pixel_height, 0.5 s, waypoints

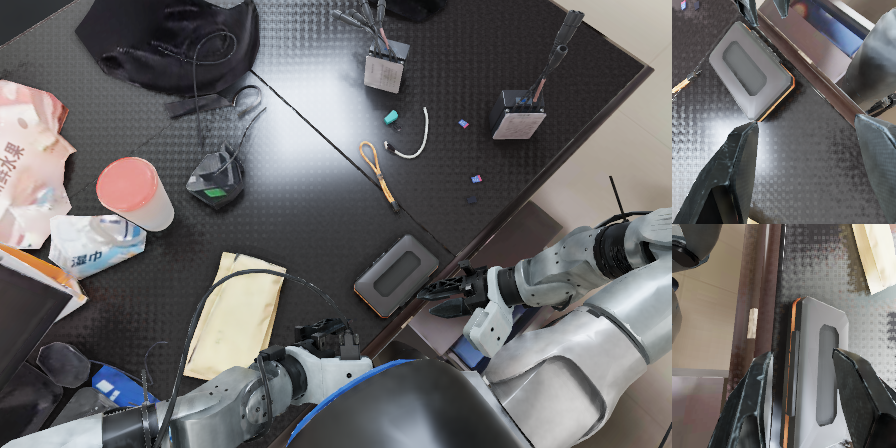R 135 671 137, -79 61 -6, -56 -67 48, 31. L 16 622 73, 61 69 38, 6 44 -90, 50. Camera 722, 0 93 36, 100 0 0

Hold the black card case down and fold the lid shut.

R442297077497498500521 L348349114500502498520
